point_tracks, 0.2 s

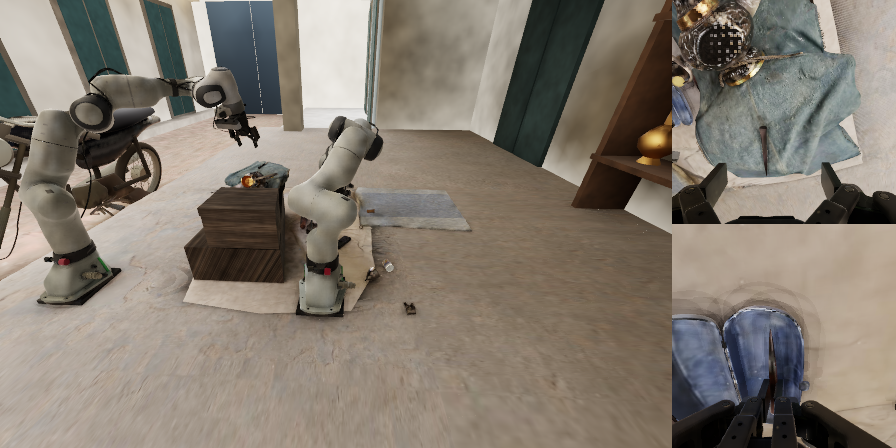R -4 -30 1534, -8 100 2, 99 9 -15, 9. L -434 -384 1362, 9 69 72, -95 -16 27, 88. Camera 745, 0 -87 -49
0: (337.1, 197.2, 1.531)
1: (332.8, 218.4, 1.536)
2: (337.8, 218.9, 1.531)
10: (240.3, 123.6, 1.276)
11: (239.3, 145.8, 1.376)
12: (258.1, 147.5, 1.347)

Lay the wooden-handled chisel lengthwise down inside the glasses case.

0: (337.3, 197.0, 1.529)
1: (331.6, 218.2, 1.534)
2: (339.3, 218.8, 1.528)
10: (240.4, 123.6, 1.276)
11: (239.3, 145.8, 1.376)
12: (258.1, 147.5, 1.347)
